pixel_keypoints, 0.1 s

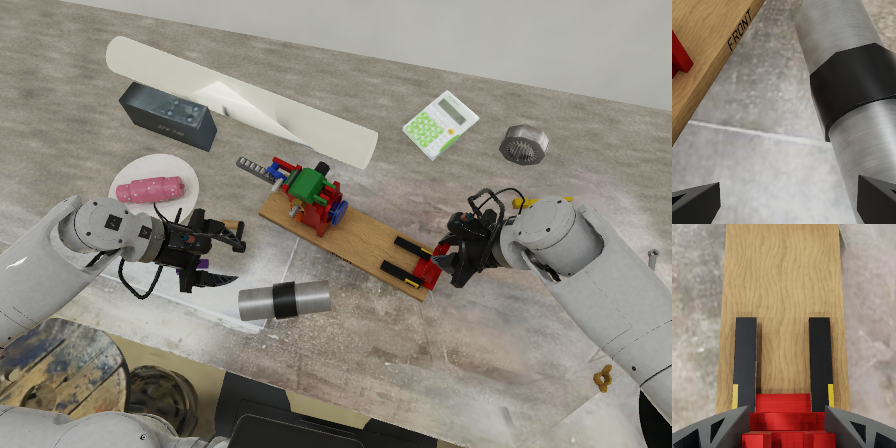R 198 52 851, -44 11 89, 49 -80 34, 32. L -194 70 884, 66 25 71, -8 96 -27, 66. Camera 965, 0 -39 -92

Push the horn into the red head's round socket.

R656536500606549507611536494 L314527512367580514372520515
